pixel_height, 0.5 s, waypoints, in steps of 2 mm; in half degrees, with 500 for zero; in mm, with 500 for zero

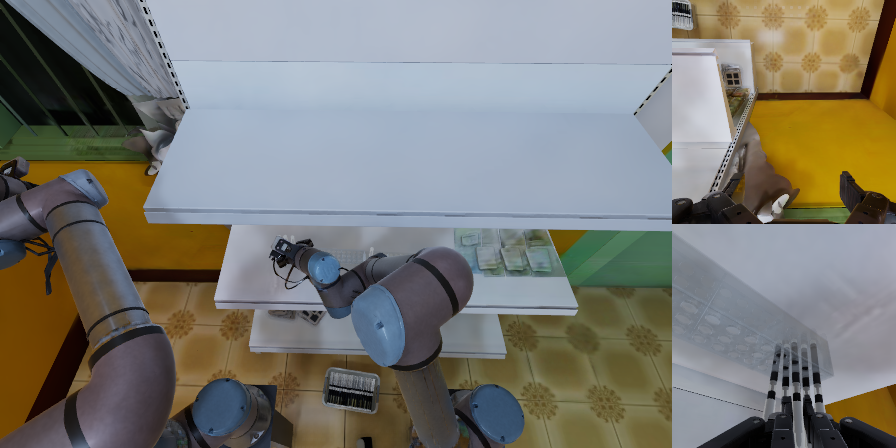R -180 995 596, -46 66 59, -78 1 -62, 13. L -641 664 512, 0 88 48, -100 -2 3, 88. Camera 1656, -2 82 57, 100 2 0

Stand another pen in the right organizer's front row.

R285238366500500500487 L077211496
